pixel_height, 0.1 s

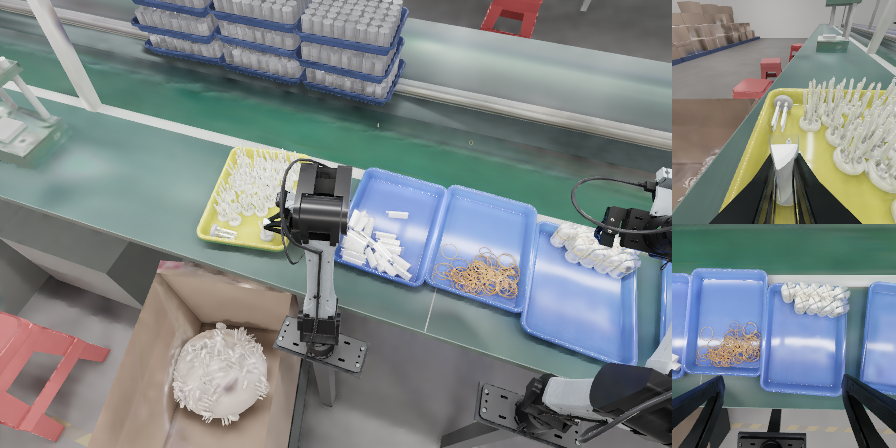R 523 611 365, 13 88 45, 95 2 -30, 98. L -177 842 551, -98 21 6, 7 1 100, 16. Camera 923, -1 84 55, 100 1 0

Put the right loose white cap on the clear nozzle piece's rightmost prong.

R629239312500500500501 L271225071500500502496
